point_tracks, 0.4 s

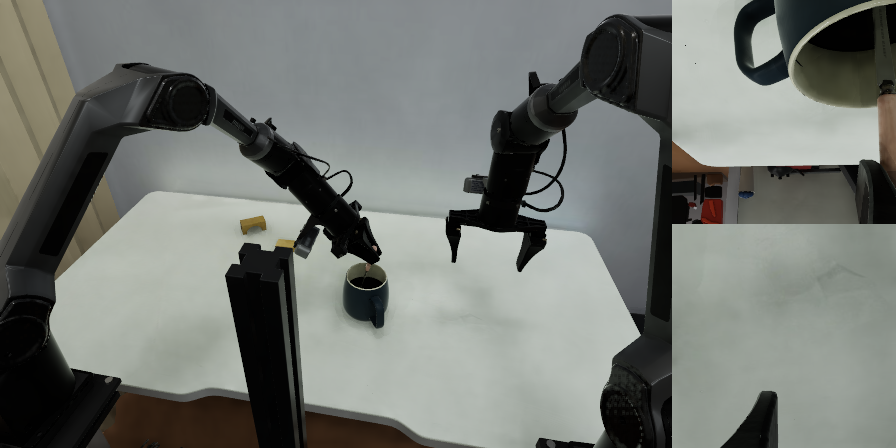R 252 57 712, 0 84 54, 97 12 -19, 99. L 65 55 765, 65 70 31, 22 -56 80, 11. Camera 622, 0 -82 -57
0: (502.2, 195.2, 0.647)
1: (450.5, 253.4, 0.723)
2: (524.7, 263.1, 0.701)
10: (328.4, 207.6, 0.729)
11: (373.5, 249.6, 0.778)
12: (370.8, 260.2, 0.753)

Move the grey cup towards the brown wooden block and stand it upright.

0: (502.2, 195.1, 0.647)
1: (450.3, 253.3, 0.723)
2: (524.9, 263.1, 0.701)
10: (352.1, 207.1, 0.706)
11: (385.8, 253.7, 0.769)
12: (383.9, 263.0, 0.750)
